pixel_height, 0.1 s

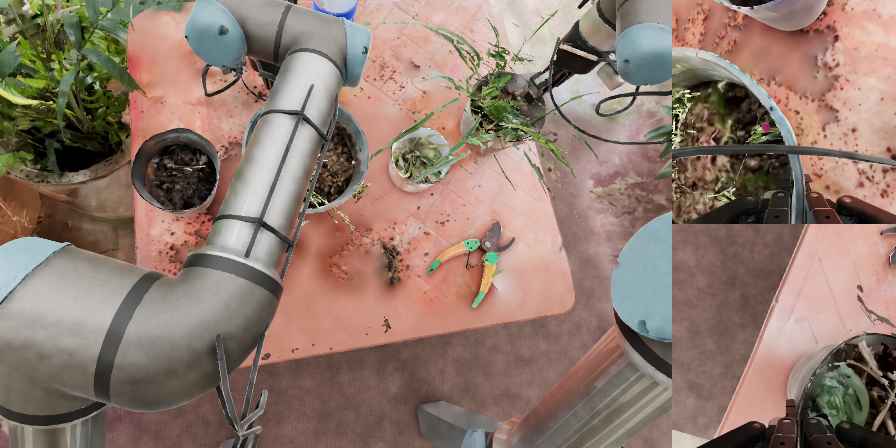R 447 791 472, -15 98 -10, -84 -18 -51, 4. L -33 791 424, 13 96 -25, -46 29 84, 9. Camera 893, 8 96 25, 100 -8 0

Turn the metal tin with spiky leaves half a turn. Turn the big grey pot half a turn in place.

R531097100499497500537 L283111104499497499532
